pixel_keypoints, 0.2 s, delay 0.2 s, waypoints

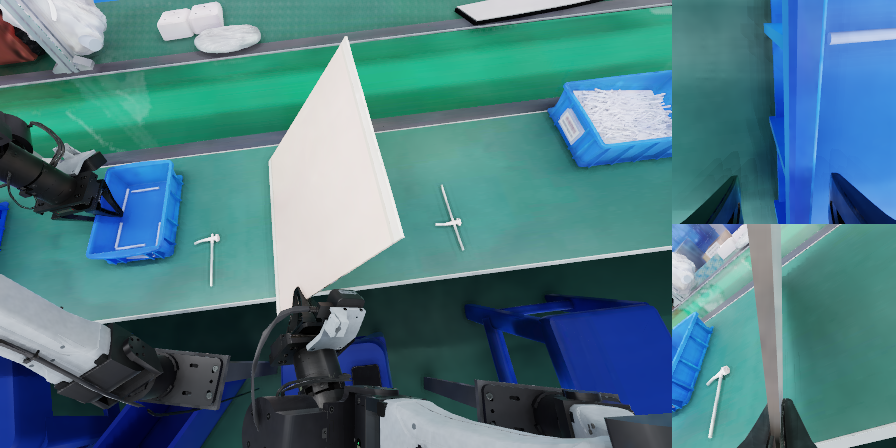R -55 110 460, -29 -70 65, 83 16 53, 3. L -465 -21 611, 21 42 88, 97 -19 -14, 44. Camera 556, -5 -41 -91

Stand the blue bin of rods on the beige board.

R488726459467596469480596457 L210433500288476502257486502
